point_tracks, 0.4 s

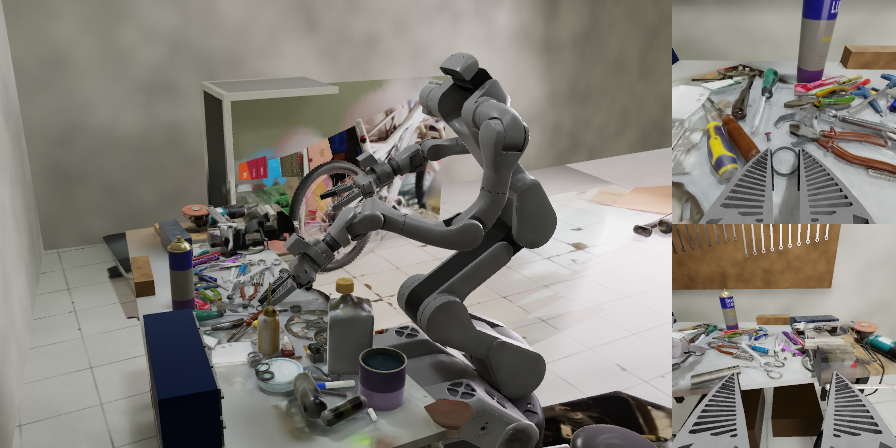R -24 -74 2171, -87 46 -15, -33 -32 89, 119. L -201 223 1822, -74 67 -4, -34 -33 88, 33. Camera 855, 0 -94 -34
0: (359.7, 185.9, 2.190)
1: (335.6, 208.2, 2.110)
2: (322.5, 196.3, 2.233)
10: (296.5, 274.1, 1.826)
11: (262.7, 298.7, 1.845)
12: (267.4, 306.9, 1.798)

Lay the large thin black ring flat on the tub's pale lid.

10: (297.0, 271.5, 1.825)
11: (263.2, 296.6, 1.837)
12: (267.1, 303.1, 1.800)
